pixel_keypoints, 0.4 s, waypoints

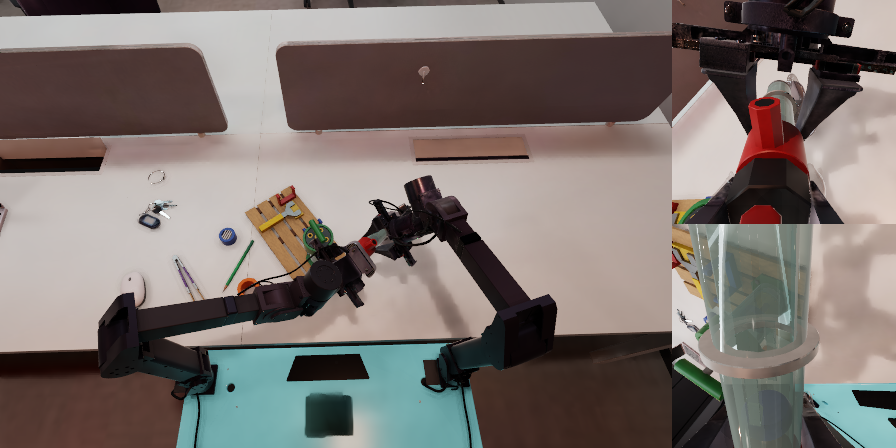R 81 44 890, -66 30 69, 51 85 11, 35. L 43 73 838, 56 -41 72, 57 82 1, 42. Camera 968, -1 -48 -88

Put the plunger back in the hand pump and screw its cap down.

R574505501532522503536533498 L488591497519553502520542490
